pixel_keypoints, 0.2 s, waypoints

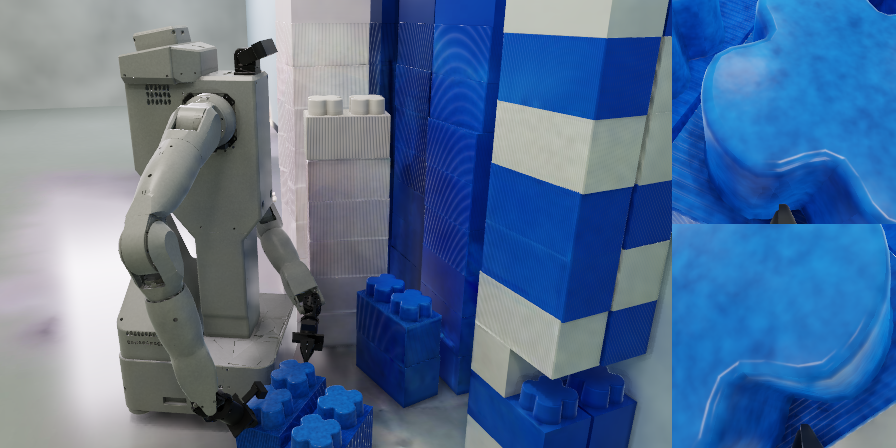R -225 547 1617, 45 52 73, 55 48 -68, 0. L -96 439 1861, -7 79 -61, -100 -9 0, 0. Camera 1268, 0 -94 -34

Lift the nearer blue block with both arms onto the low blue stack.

R395776502419791502422799502 L473657498465707498472708498
